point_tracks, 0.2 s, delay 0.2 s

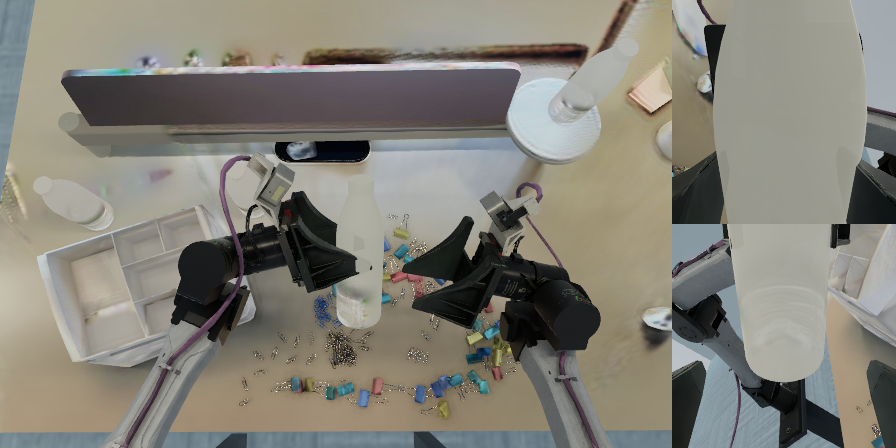R 113 81 658, -97 -20 -11, -1 -43 90, 86. L 31 36 635, 97 -23 -11, 0 44 -90, 55. Camera 1002, 1 -24 -97
0: (498.9, 298.1, 0.672)
1: (424.7, 304.8, 0.611)
2: (411.7, 262.8, 0.706)
10: (273.9, 270.9, 0.648)
11: (360.9, 265.5, 0.601)
12: (358.3, 237.9, 0.669)

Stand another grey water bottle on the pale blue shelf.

0: (498.9, 298.2, 0.672)
1: (424.7, 304.8, 0.610)
2: (411.7, 262.8, 0.707)
10: (273.8, 270.5, 0.645)
11: (360.6, 260.9, 0.606)
12: (358.7, 239.9, 0.656)
